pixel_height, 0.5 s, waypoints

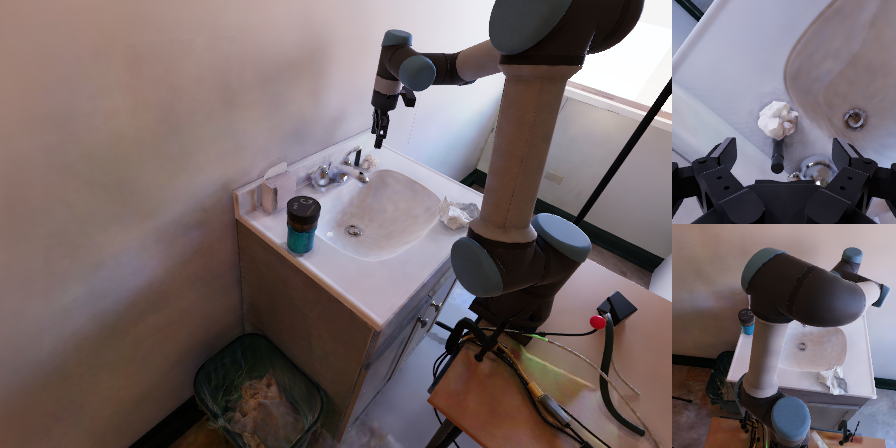R 188 519 1014, 0 100 1, 3 1 -100, 85. Camera 626, 8 65 75, 99 -12 0

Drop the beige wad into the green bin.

R375142094499506500500
